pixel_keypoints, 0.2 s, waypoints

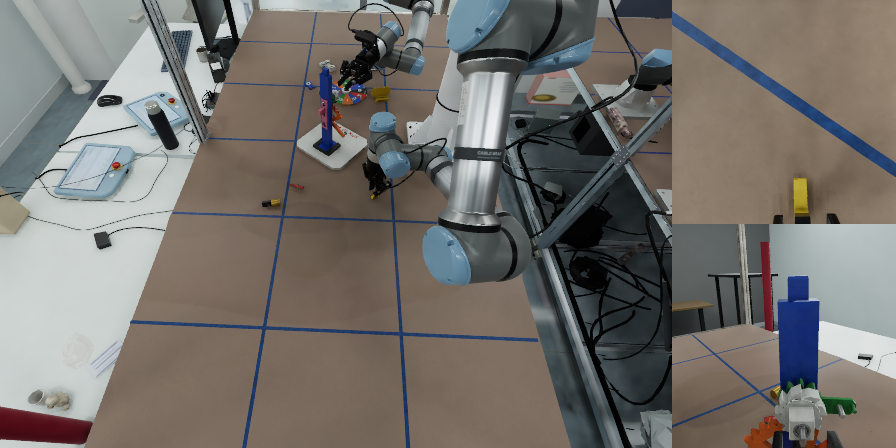R 31 -523 1283, -62 76 -20, -76 -52 39, 34. L 142 -124 1249, 2 55 83, 54 70 -48, 32. Camera 1006, 0 -57 -82

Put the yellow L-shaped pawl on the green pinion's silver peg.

R527260500513294502504289498 L541422518542460519536449514
